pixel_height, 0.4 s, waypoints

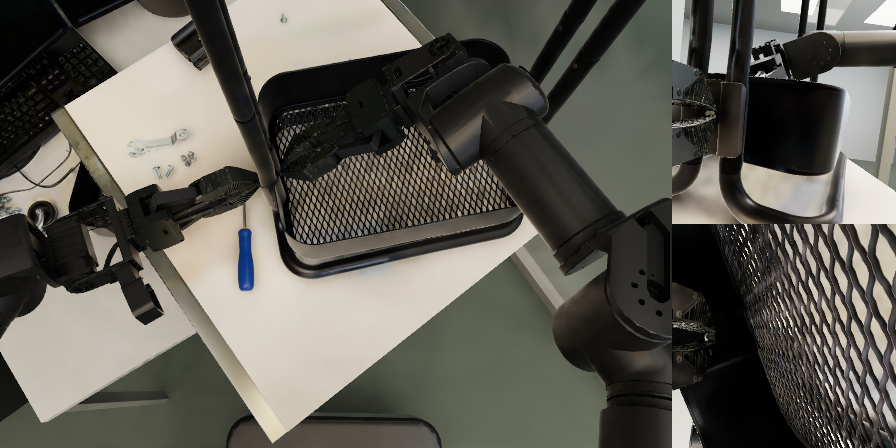R -68 699 292, -85 41 -33, 19 -34 -92, 8. L -113 702 276, 91 4 42, 2 99 -13, 5. Camera 806, 0 96 29, 100 0 0

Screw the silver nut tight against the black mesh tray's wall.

R283168108500499501515 L253179105500500500499
